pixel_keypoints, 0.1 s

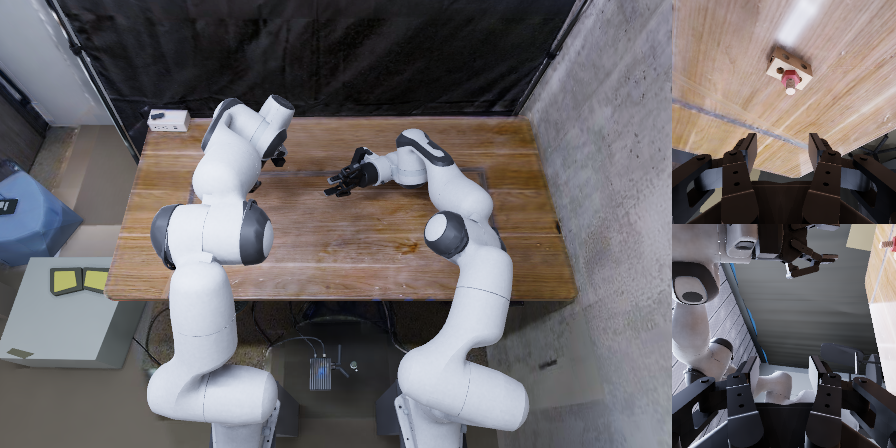R -14 -115 1261, -83 32 -46, -22 57 79, 46. L -305 -116 1291, -50 63 59, 52 77 -38, 46. Camera 1246, 0 -46 -89

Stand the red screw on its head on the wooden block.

R527428500498431497493455503 L419403497409458495399433499
